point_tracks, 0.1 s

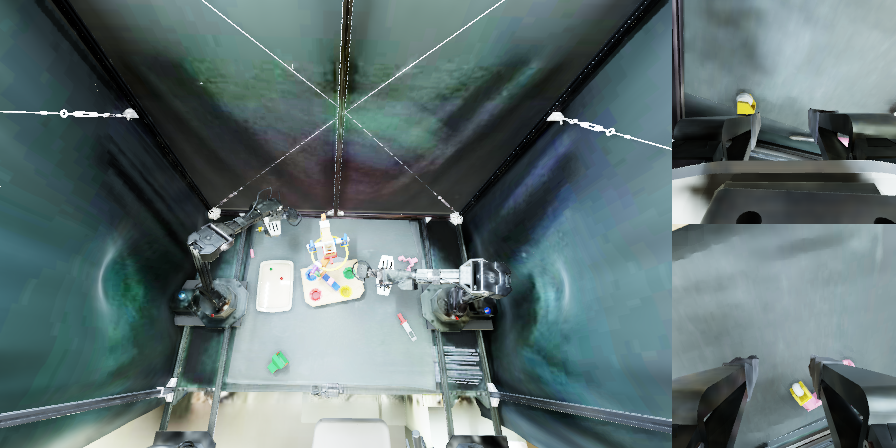R 209 215 1197, 11 15 98, 16 -98 13, 35. L -320 31 1289, -33 49 81, 32 86 -39, 38. Camera 1240, 2 -44 -90
0: (387.2, 275.5, 1.079)
1: (384.3, 281.1, 1.194)
2: (386.1, 268.2, 1.201)
10: (269.8, 217.4, 1.192)
11: (267.5, 236.4, 1.278)
12: (264.6, 225.3, 1.300)

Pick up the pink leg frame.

0: (388.5, 274.8, 1.082)
1: (385.3, 280.9, 1.196)
2: (387.6, 268.1, 1.204)
10: (269.5, 216.3, 1.199)
11: (267.9, 235.5, 1.284)
12: (264.7, 224.5, 1.307)
